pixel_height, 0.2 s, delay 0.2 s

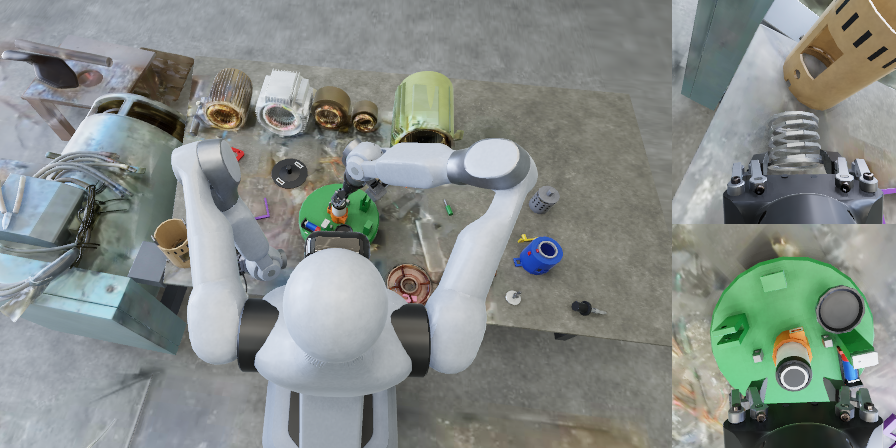R 31 1125 676, -20 96 18, -68 -1 -73, 64. L -350 1261 524, -57 75 34, -15 -50 85, 59. Camera 1291, 1 89 46, 100 -1 0

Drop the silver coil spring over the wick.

R376184220500540513501 L226260030500500500459
